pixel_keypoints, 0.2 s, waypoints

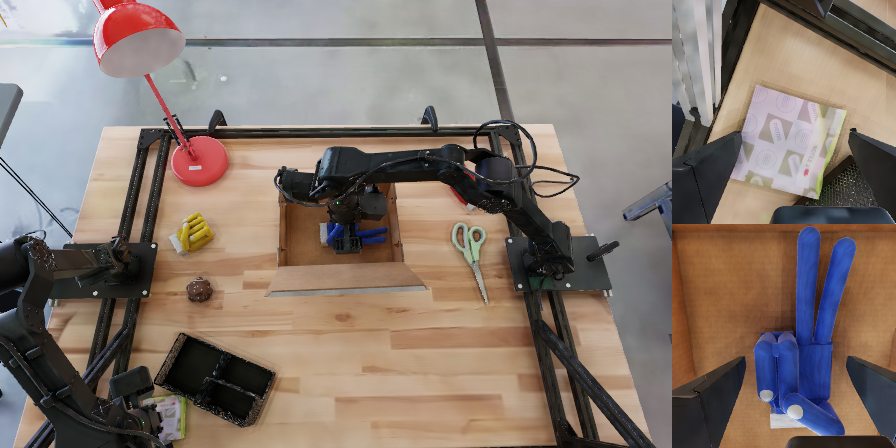R 26 9 860, 11 41 91, 5 91 -41, 77. L -342 369 712, -19 37 91, -41 -87 27, 79. Camera 834, 1 -40 -92

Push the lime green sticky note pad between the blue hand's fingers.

R507472508510478509513540505 L300803501312751503326836499
